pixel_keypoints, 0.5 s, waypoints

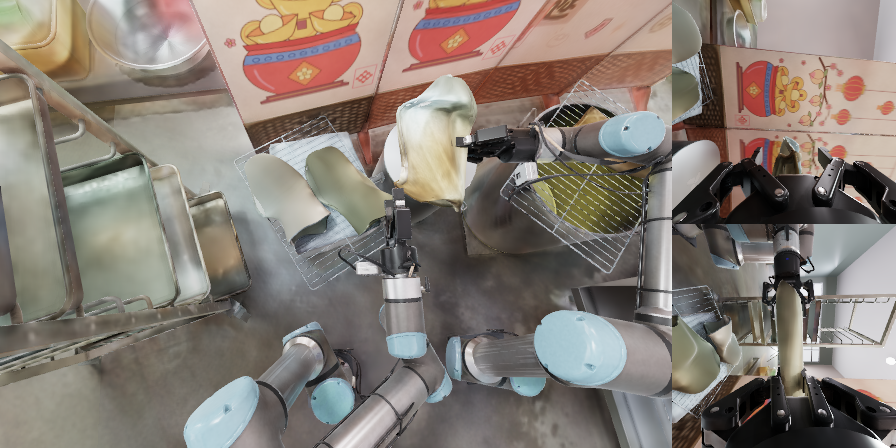R 261 -173 665, -100 0 0, 0 -22 -98, 29. L 122 -64 636, -5 -98 17, 0 -17 -99, 88. Camera 1302, 6 -22 -97

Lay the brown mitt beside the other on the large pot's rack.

R670384500614388479618381522 L507555506500464502499480502
